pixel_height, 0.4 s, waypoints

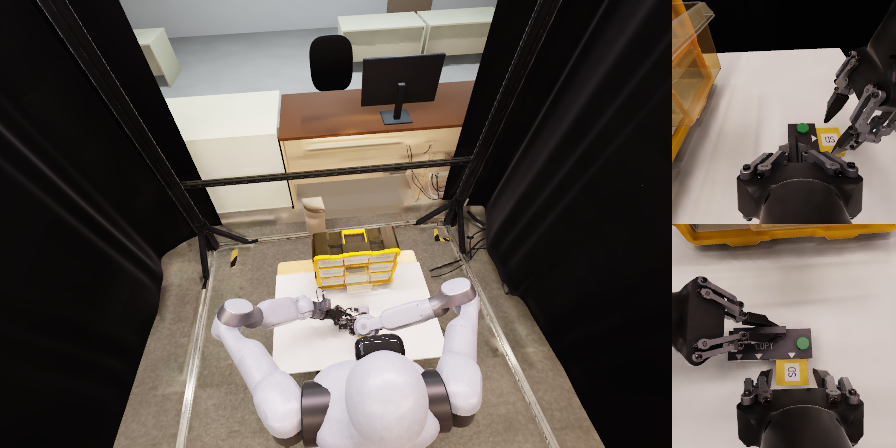R 72 1337 436, -2 96 27, 100 1 5, 59. L 45 1336 494, 76 64 5, 7 0 -100, 13. Camera 1383, -2 78 63, 100 3 0

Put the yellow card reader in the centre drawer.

R360332034500499500499 L354319047500500500489
